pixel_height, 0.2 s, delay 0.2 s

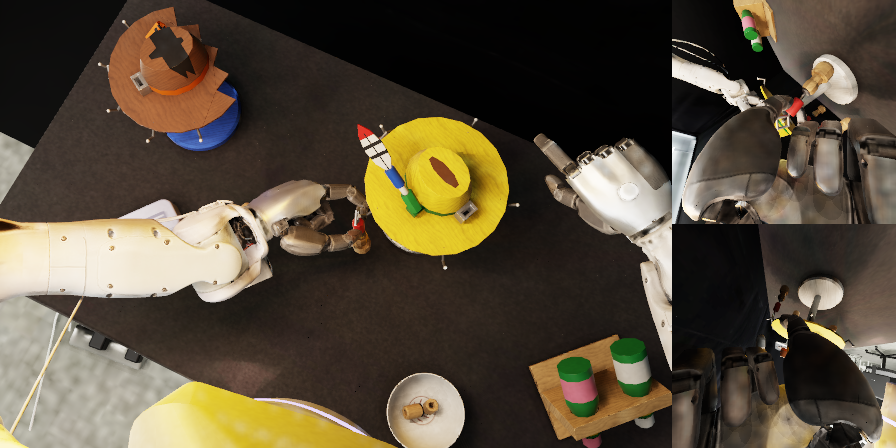R 286 744 251, -25 79 56, 32 62 -72, 38, tips -46 -70 196, -43 -120 200, -22 -78 100, -2 -81 93, 16 -87 81. L 35 825 181, 84 47 -26, 15 25 96, 12, tips -40 84 187, -39 110 193, -20 79 100, 0 81 94, 18 85 83. Camera 955, 0 98 22, 100 0 0

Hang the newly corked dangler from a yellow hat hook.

R551162211500500500499m500500500r500500500 L369225116500500500488t500500500i500500500
